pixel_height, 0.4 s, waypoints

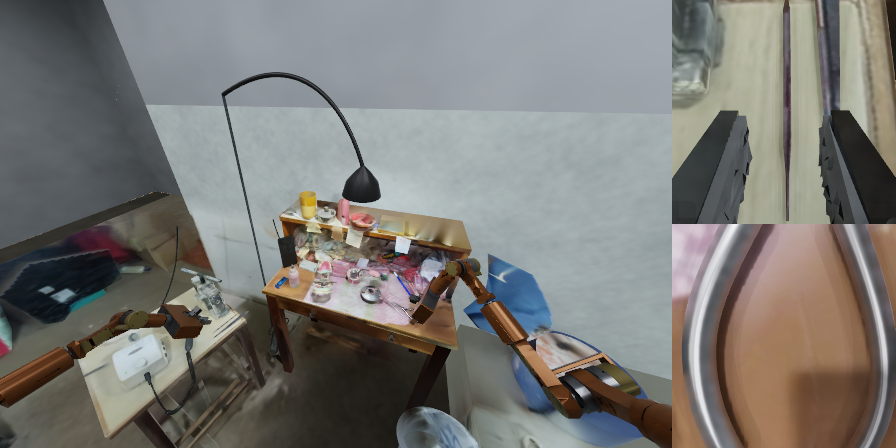R 312 740 532, -17 98 13, 59 0 81, 69. L -528 788 540, 39 76 52, 81 -1 -59, 16. Base. Camera 875, 0 52 85, 100 0 0

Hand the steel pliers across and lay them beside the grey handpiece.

R416314136500500500444 L206321088500500499499 B500500500
